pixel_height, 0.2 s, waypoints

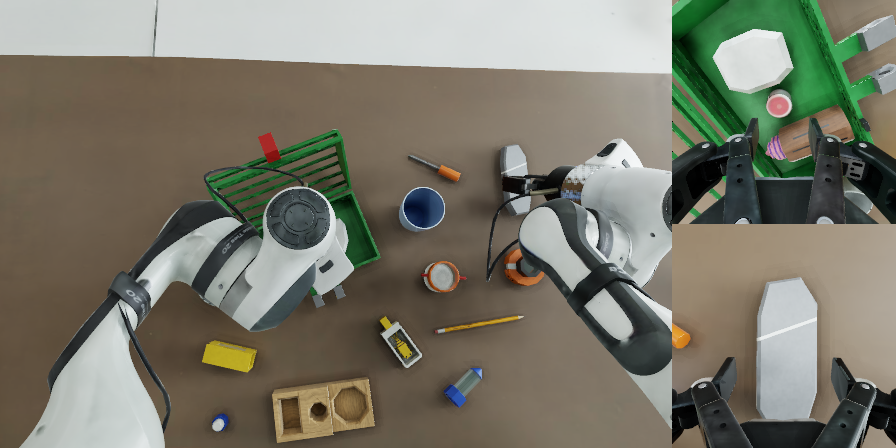R 391 825 218, -14 93 34, 99 12 6, 80. L -44 803 84, -4 100 2, -13 1 -99, 48. Camera 875, 2 99 15, 100 -2 0

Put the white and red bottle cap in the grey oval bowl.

R524181050500500500499 L308244052499499495501
